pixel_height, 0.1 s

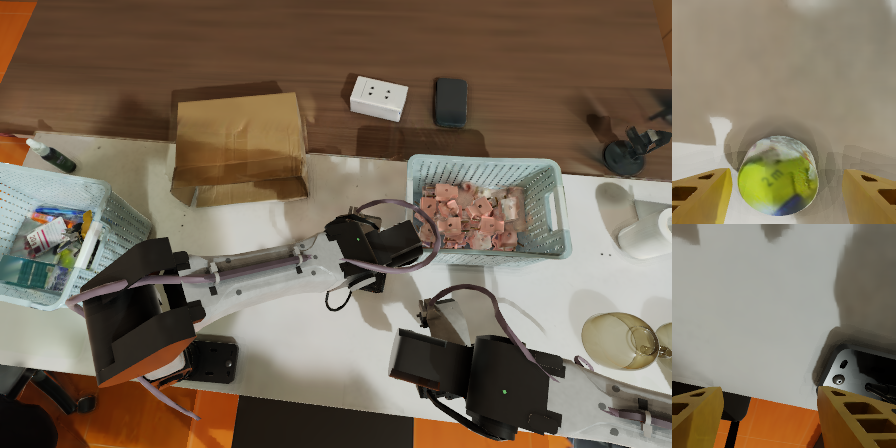R 146 621 -37, 1 100 -1, 98 -1 19, 49. L 10 686 135, 3 99 15, 98 1 -21, 56. Camera 719, -4 95 32, 100 4 0

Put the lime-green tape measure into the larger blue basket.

R443368098500500500501 L353272020497501502501
